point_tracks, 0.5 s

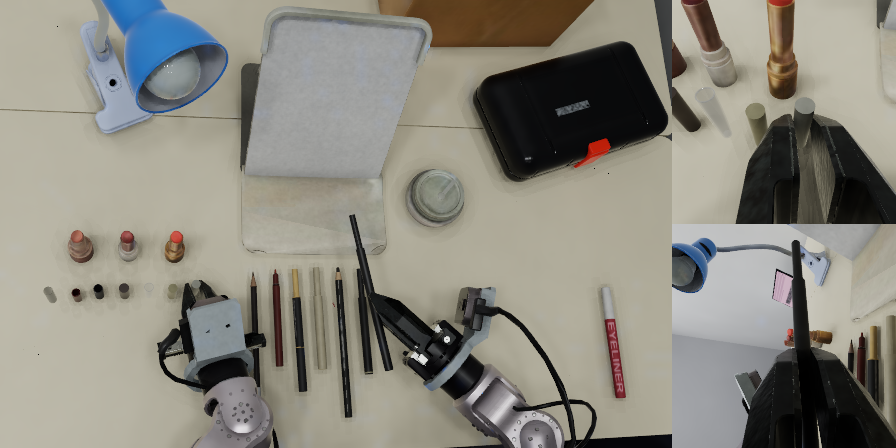R 45 83 833, -75 -66 3, -8 13 99, 8. L -152 73 849, -36 -73 58, 93 -21 31, 11. Camera 874, 23 -29 -93
0: (462.6, 376.8, 0.829)
1: (379.6, 301.0, 0.819)
2: (376.1, 301.9, 0.847)
10: (226.4, 385.1, 0.779)
11: (209.9, 287.9, 0.853)
12: (181.9, 294.6, 0.844)

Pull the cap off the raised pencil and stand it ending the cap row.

0: (458.4, 378.7, 0.828)
1: (373.6, 304.7, 0.820)
2: (371.0, 305.4, 0.840)
10: (229.3, 389.0, 0.780)
11: (217.4, 291.5, 0.857)
12: (184.2, 299.0, 0.846)
